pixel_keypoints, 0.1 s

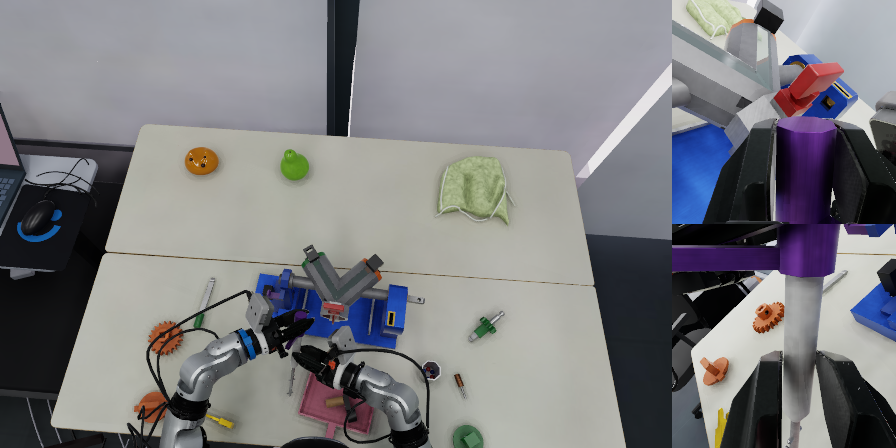R -72 252 966, -87 -31 38, 47 -33 82, 17. L -56 178 942, 87 -34 36, 48 43 -76, 22. Camera 1109, 0 -47 -88

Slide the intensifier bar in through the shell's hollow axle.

R518730501457701495471680506 L413678499473643508468634490
